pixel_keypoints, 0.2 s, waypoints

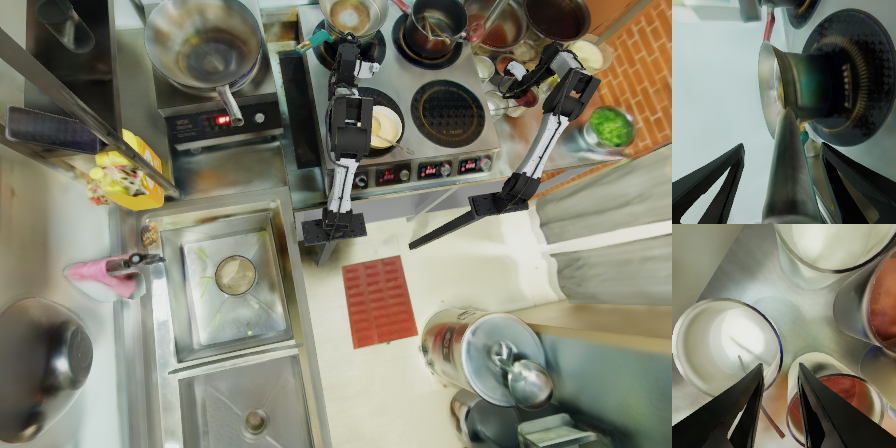R 712 -543 1332, -29 7 95, 64 -72 25, 37. L 38 -581 1059, 8 -87 50, -20 47 86, 80. Camera 1382, 10 -23 -97

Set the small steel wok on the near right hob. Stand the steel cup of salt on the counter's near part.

R689289523661315522667305519 L508270507507256504514217513
